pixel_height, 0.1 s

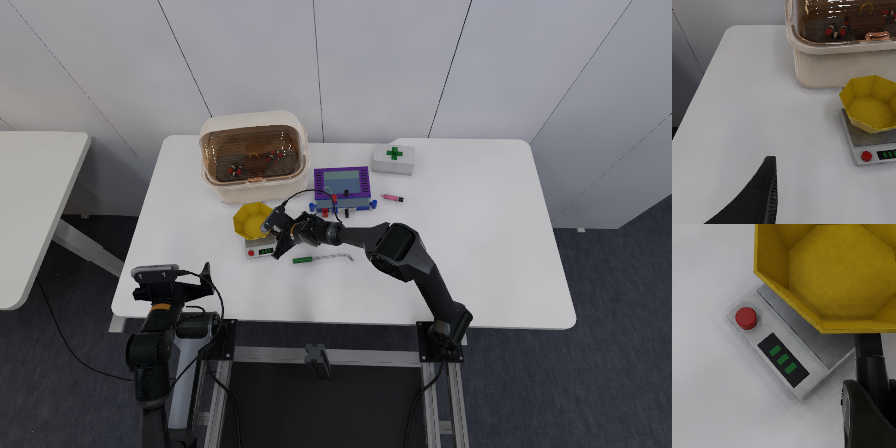R -184 1001 470, -52 80 30, 51 1 86, 15. L -368 793 287, -10 51 86, 100 5 8, 99. Camera 1079, -1 89 45, 100 2 0

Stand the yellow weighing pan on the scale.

R284240056498500498485 L184270286
